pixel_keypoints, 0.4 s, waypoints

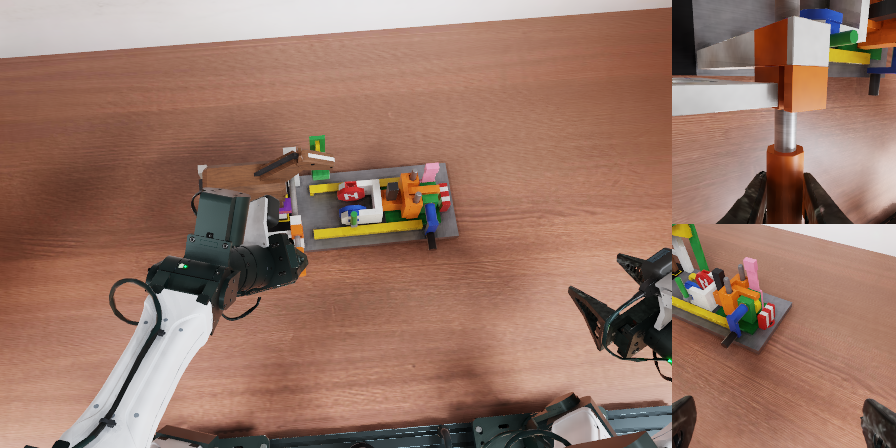R 342 70 714, -48 -57 67, 85 -50 19, 78. L -58 53 811, 52 -3 85, 82 -27 -51, 15. Camera 910, 1 -33 -94

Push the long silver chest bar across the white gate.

R846680500734612499793551500 L405560504465547508454552499
